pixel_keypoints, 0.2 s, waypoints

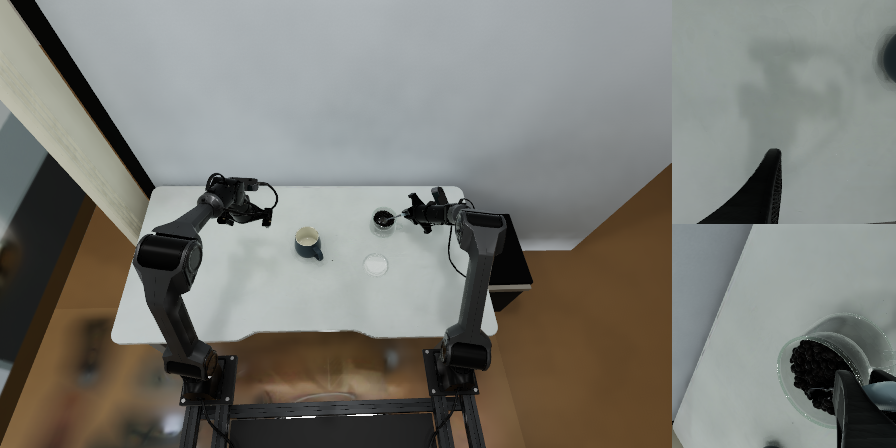R 246 -37 1259, -45 -3 89, 44 87 25, 12. L -252 -5 1063, 1 34 94, 100 6 -3, 99. Camera 1154, 1 -54 -84

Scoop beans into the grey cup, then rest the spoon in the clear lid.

R594490496570487497571495495 L404474500435499500394496500
